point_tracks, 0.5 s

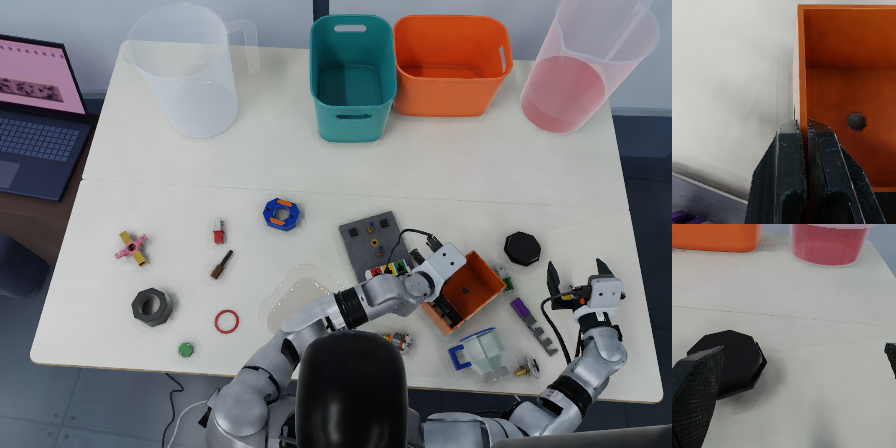R 441 77 946, -3 -82 57, 100 -6 -4, 82. L 211 91 976, 59 -15 79, 60 73 -32, 3. Camera 990, 1 -41 -91
0: (596.1, 326.5, 0.877)
1: (547.2, 267.3, 0.948)
2: (603.6, 264.2, 0.944)
10: (417.5, 287.3, 0.881)
11: (451.1, 276.5, 0.973)
12: (443.0, 267.4, 0.980)

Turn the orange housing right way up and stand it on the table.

0: (588.7, 328.5, 0.867)
1: (533.9, 270.4, 0.927)
2: (589.4, 260.6, 0.929)
10: (419.7, 283.1, 0.859)
11: (453.4, 271.8, 0.951)
12: (446.1, 263.6, 0.957)
